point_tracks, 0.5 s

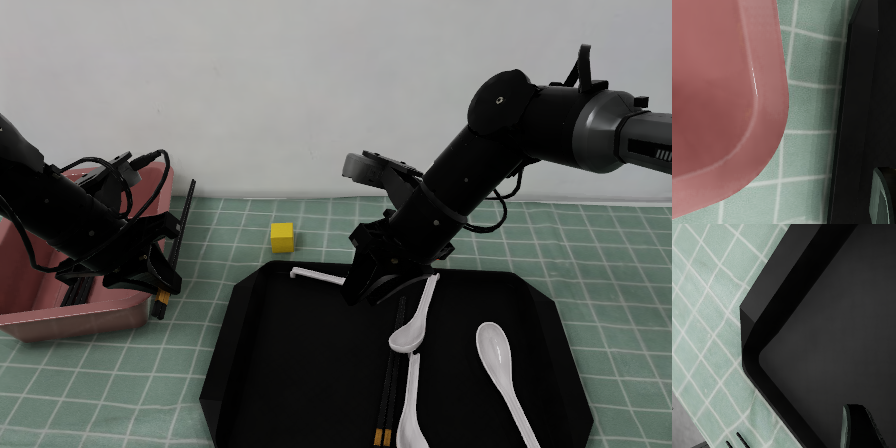R 29 68 514, -56 71 43, 68 10 73, 30. L -188 64 542, 46 54 70, 88 -37 -29, 5. Camera 529, -1 -75 -66
0: (438.9, 206.3, 0.462)
1: (348.5, 289.1, 0.496)
2: (378.6, 289.1, 0.532)
10: (75.6, 222.1, 0.457)
11: (174.7, 277.8, 0.538)
12: (157.3, 285.3, 0.545)

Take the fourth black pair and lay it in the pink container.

0: (442.0, 201.2, 0.466)
1: (361.6, 290.6, 0.503)
2: (387.0, 281.0, 0.543)
10: (36.7, 202.4, 0.481)
11: (125.8, 264.9, 0.566)
12: (111.2, 269.8, 0.570)
